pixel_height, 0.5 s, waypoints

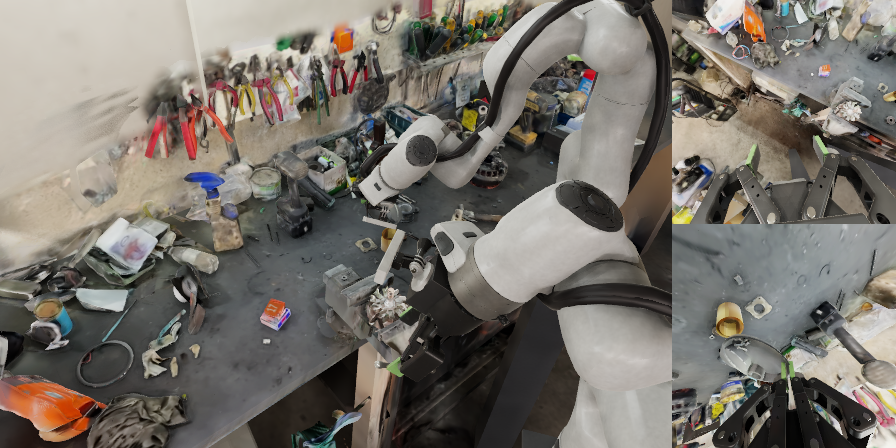R 94 828 1094, -27 79 55, -96 -26 -10, 6. L 100 599 442, -46 88 15, 29 -2 96, 88. Camera 997, 1 64 77, 100 -1 0

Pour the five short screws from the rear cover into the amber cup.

R369191181497516527494 L399346397500500500501
